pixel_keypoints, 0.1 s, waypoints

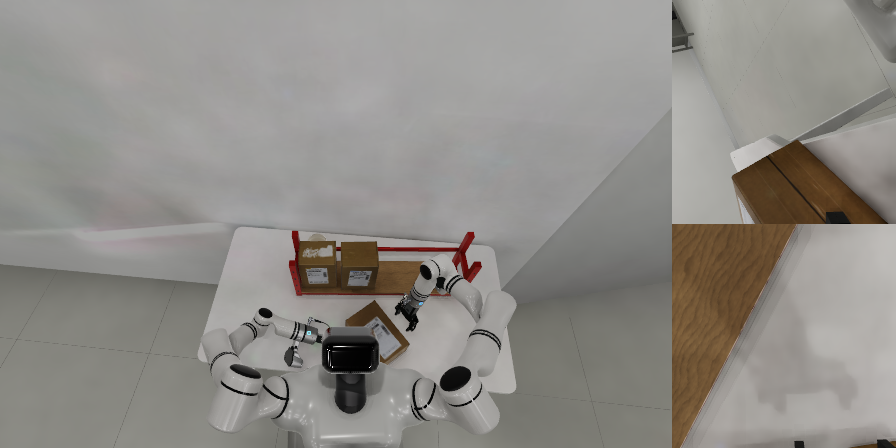R 242 346 1281, -15 67 73, 48 69 -54, 62. L 48 428 1242, 89 35 29, -33 6 94, 0. Camera 1331, -1 -55 -83

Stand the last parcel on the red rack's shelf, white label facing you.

R575616503558628502572656501 L483671500513683500515685500
